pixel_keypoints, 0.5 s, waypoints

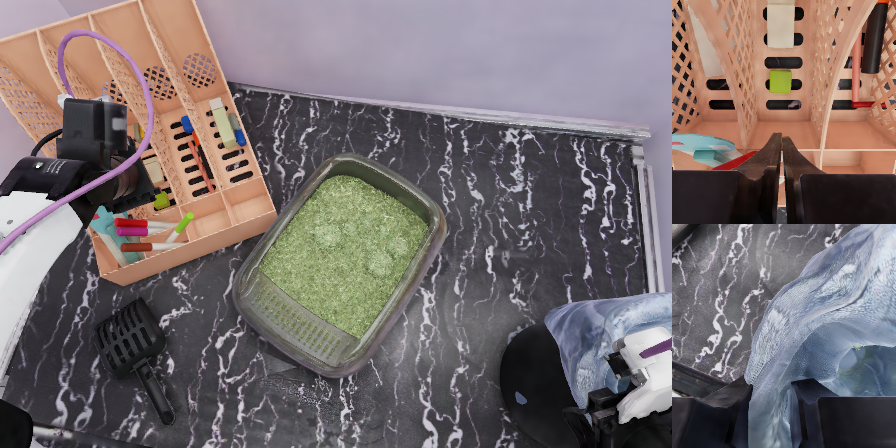R 278 214 492, -17 -30 94, 97 -24 10, 17. L -318 -52 711, -20 -17 96, 92 -36 13, 0. Camera 775, 0 -33 -94

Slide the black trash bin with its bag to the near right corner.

R841904499737812503752804500 L290467500315450500303457500
